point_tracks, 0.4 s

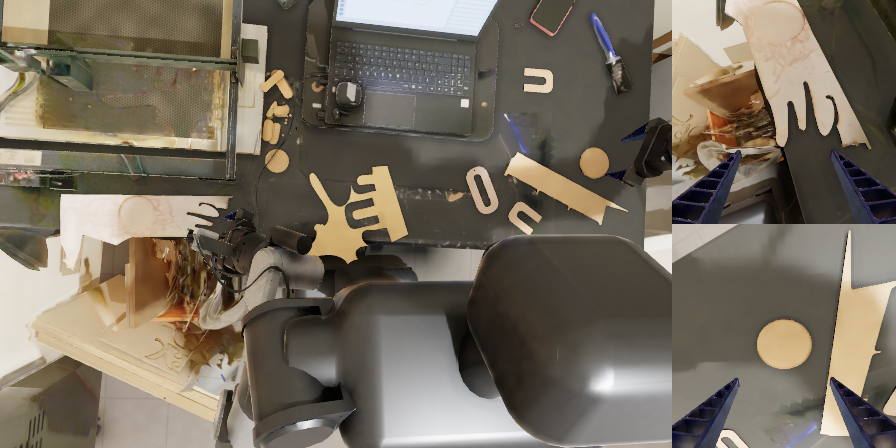R 674 -158 975, -9 1 100, -44 90 -4, 91. L -268 31 935, -68 -20 71, 32 -95 4, 91. Camera 992, 9 -1 -100
0: (662.9, 148.3, 0.855)
1: (627.9, 137.2, 0.977)
2: (608.8, 178.5, 0.972)
10: (246.3, 250.1, 0.850)
11: (227.0, 214.4, 0.937)
12: (211.1, 260.3, 0.933)

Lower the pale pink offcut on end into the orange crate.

0: (662.9, 148.3, 0.855)
1: (628.0, 137.0, 0.977)
2: (608.8, 178.7, 0.972)
10: (240.6, 249.8, 0.861)
11: (217.6, 227.0, 0.947)
12: (210.5, 248.0, 0.945)
